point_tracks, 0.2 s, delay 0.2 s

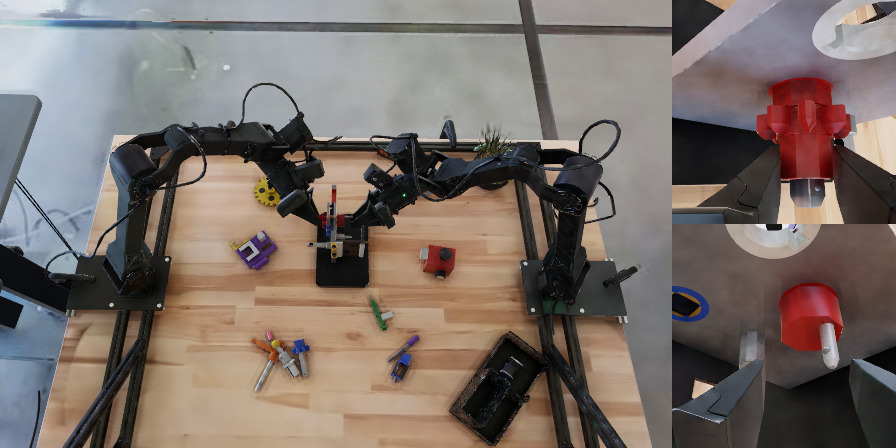R 43 -6 1036, -82 51 25, 4 -39 92, 35. L -42 -10 1040, 60 76 23, -7 34 -94, 20. Camera 1030, 0 -41 -91
0: (402.0, 192.3, 1.006)
1: (355.5, 226.0, 1.011)
2: (355.6, 216.5, 1.061)
10: (282.7, 176.9, 1.011)
11: (315.9, 222.5, 1.021)
12: (317.8, 216.5, 1.058)

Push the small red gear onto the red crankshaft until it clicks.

0: (402.1, 192.3, 1.006)
1: (355.6, 226.0, 1.011)
2: (355.6, 216.4, 1.062)
10: (282.8, 176.9, 1.011)
11: (315.6, 223.7, 1.013)
12: (318.2, 215.4, 1.065)
